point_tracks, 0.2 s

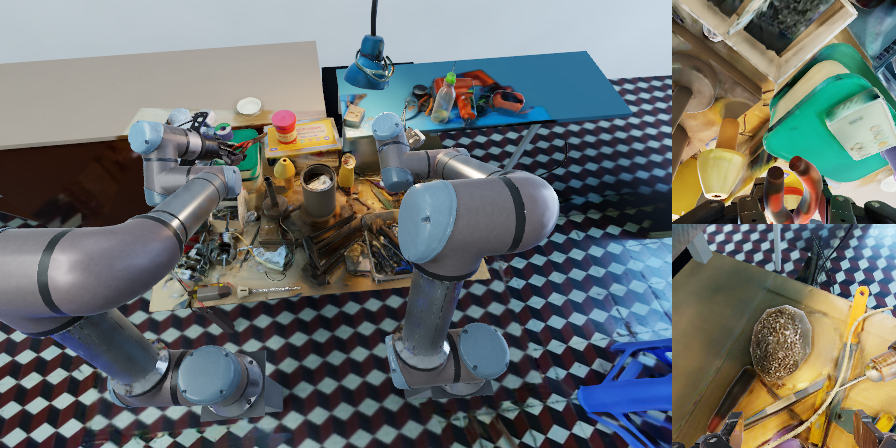R 232 -161 1149, 34 29 90, 53 73 -43, 87. L -299 -218 1049, 43 -8 90, -72 -63 29, 43. Camera 1006, -1 -50 -86
0: (399.5, 159.2, 1.042)
1: (396.1, 165.0, 1.172)
2: (415.8, 186.7, 1.126)
10: (207.3, 147.6, 0.941)
11: (231.0, 146.4, 1.058)
12: (244.2, 158.3, 1.040)

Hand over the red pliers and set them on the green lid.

0: (399.8, 160.8, 1.053)
1: (398.7, 164.2, 1.183)
2: (418.6, 185.6, 1.136)
10: (207.4, 148.9, 0.959)
11: (235.1, 152.3, 1.071)
12: (240.0, 156.0, 1.063)
